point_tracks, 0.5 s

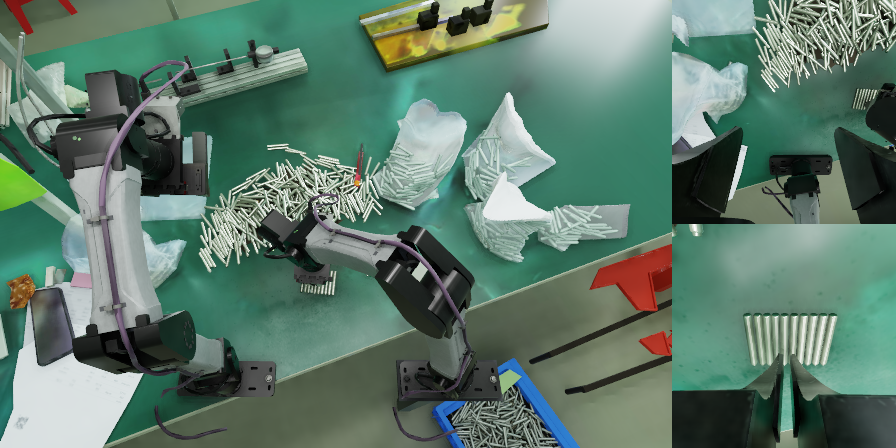R -46 128 931, 6 23 97, 99 6 -8, 6. L -274 -62 718, 3 -2 100, 100 0 -3, 87. Camera 913, -2 -46 -89
0: (309.3, 274.1, 0.815)
1: (310.3, 279.7, 0.932)
2: (321.6, 280.6, 0.930)
10: (146.5, 183.2, 0.598)
11: (210.3, 189.0, 0.717)
12: (150.4, 188.9, 0.720)

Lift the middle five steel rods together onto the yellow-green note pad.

0: (310.5, 270.5, 0.815)
1: (311.0, 275.7, 0.932)
2: (319.7, 276.4, 0.931)
10: (146.5, 183.3, 0.598)
11: (210.4, 189.0, 0.716)
12: (150.4, 188.9, 0.720)
